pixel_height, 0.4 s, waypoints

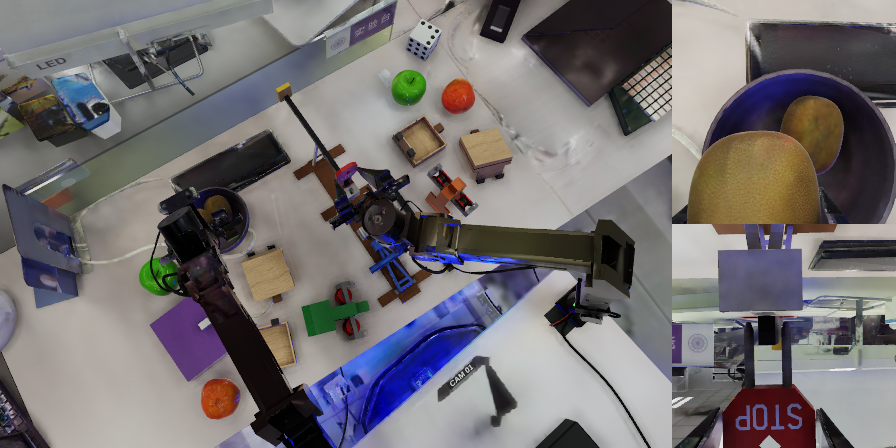R 33 889 308, -49 43 76, -84 -1 -54, 45. L -260 949 219, -27 83 49, 87 -1 49, 56. Camera 1062, 1 97 23, 100 -1 0

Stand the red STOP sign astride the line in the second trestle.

R348179157499500500455 L201228113500500500459
